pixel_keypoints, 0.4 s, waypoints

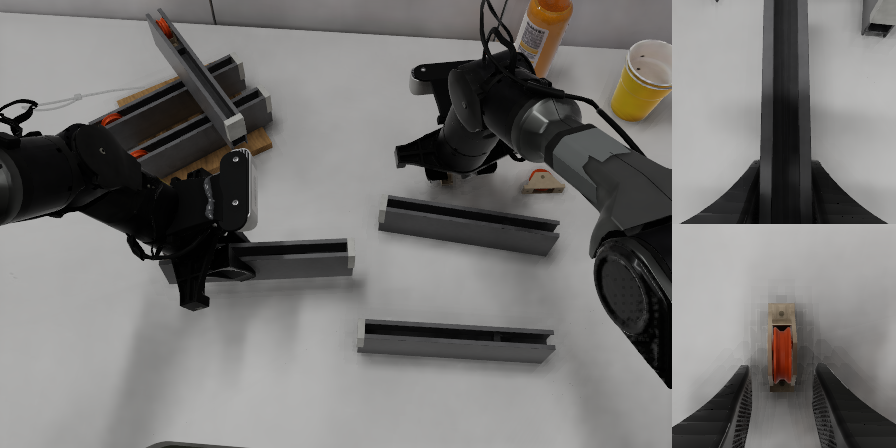R 138 -67 784, -2 25 97, 99 -11 5, 31. L -99 38 681, 50 38 78, 6 88 -47, 21. Camera 687, 0 -47 -88

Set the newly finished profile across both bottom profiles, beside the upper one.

R632366509593425508629419507 L289378314390482349389454337
